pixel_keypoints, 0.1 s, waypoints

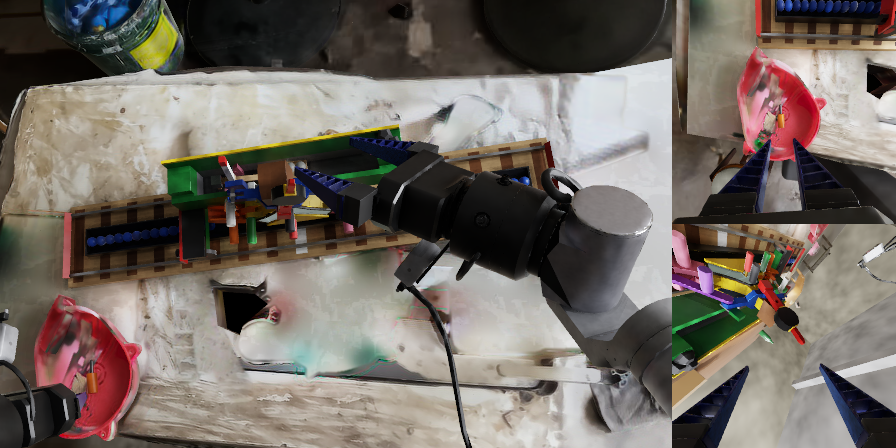R -5 -70 690, -83 -31 46, -55 39 -74, 103. L -342 222 818, 12 -1 99, 97 -20 -12, 34. Camera 855, -17 -26 -95

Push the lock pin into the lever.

R595451500523379497462431501 L184796526262747521221756523
